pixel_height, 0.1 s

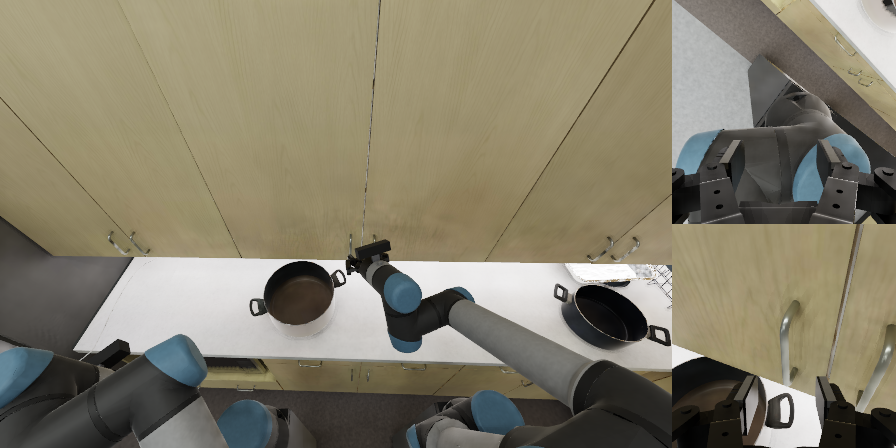R 54 697 506, -28 57 77, 94 0 34, 40. L -368 646 100, 18 98 5, 76 -17 62, 50. Camera 1161, -2 73 68, 100 2 0

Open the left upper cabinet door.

R359257461500500500499 L158418515499491503499
